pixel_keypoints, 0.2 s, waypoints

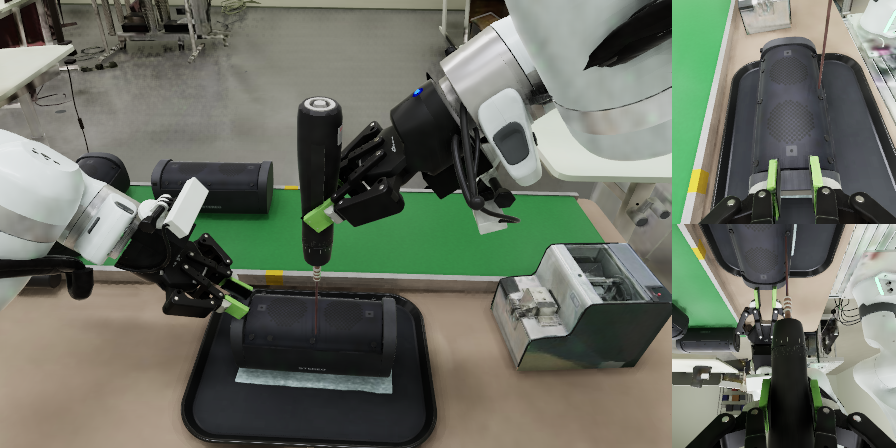R -18 -18 458, -77 50 39, 0 62 -79, 37. L -133 105 613, 77 53 35, -7 61 -79, 30. Camera 576, 1 -79 -62

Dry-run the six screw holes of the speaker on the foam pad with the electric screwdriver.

R577370497481460466480477530 L328552507399640504409596510
